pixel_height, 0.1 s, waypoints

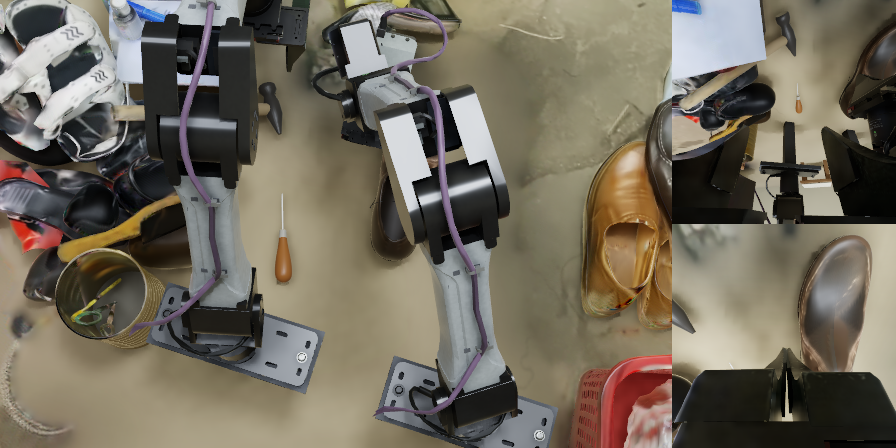R 51 1148 430, 9 95 31, 97 -1 -25, 0. L -106 993 483, 0 100 0, 99 0 -10, 87. Camera 1239, 0 97 25, 100 0 0

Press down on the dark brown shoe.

R373155033489496503501 L253056250499501500500
